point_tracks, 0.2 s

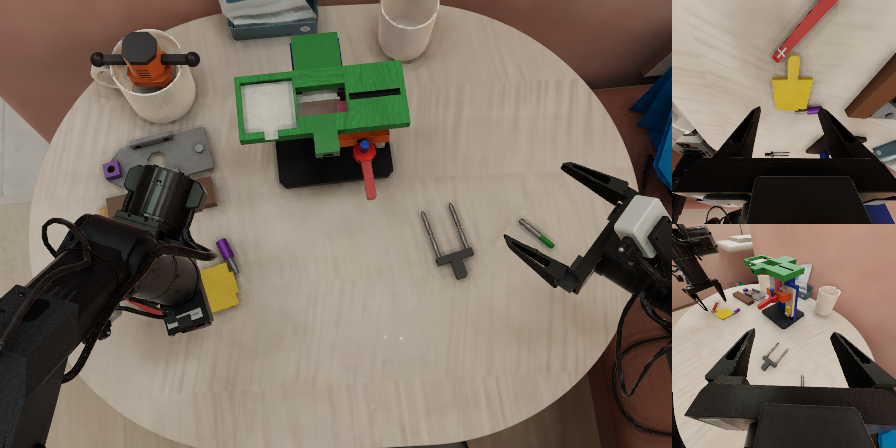R 224 -16 766, -76 -54 35, 63 -75 21, 96. L -164 77 864, 16 21 96, -33 -91 26, 76. Camera 910, 0 -26 -97
0: (652.4, 273.3, 0.724)
1: (516.3, 250.7, 0.754)
2: (578.9, 168.7, 0.779)
10: (157.9, 274.2, 0.749)
11: (186.8, 252.0, 0.877)
12: (209.4, 326.9, 0.852)

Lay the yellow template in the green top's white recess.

0: (652.5, 273.3, 0.723)
1: (516.3, 250.7, 0.754)
2: (579.1, 168.5, 0.778)
10: (158.9, 274.7, 0.751)
11: (187.5, 252.7, 0.879)
12: (210.3, 327.8, 0.855)
